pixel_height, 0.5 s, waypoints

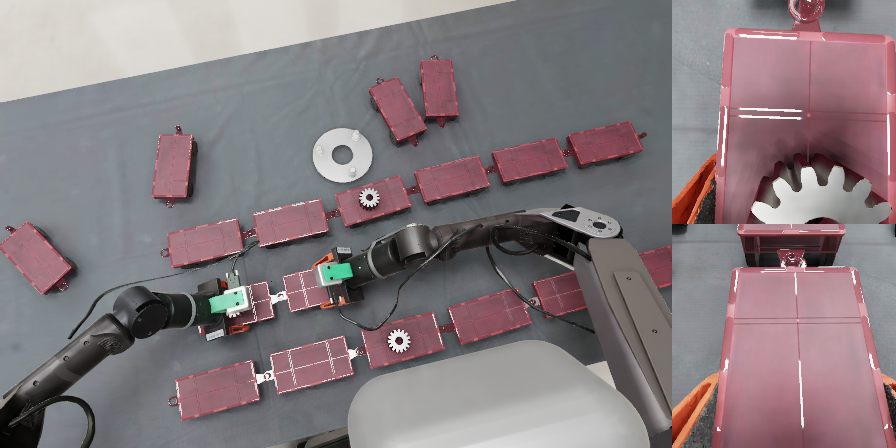R -25 885 137, -74 64 -19, -24 0 97, 75. L -198 895 92, 48 87 11, 25 -1 -97, 75. Camera 923, 0 96 29, 100 0 0

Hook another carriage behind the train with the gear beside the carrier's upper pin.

R324283056499502500524 L241306046501500499524
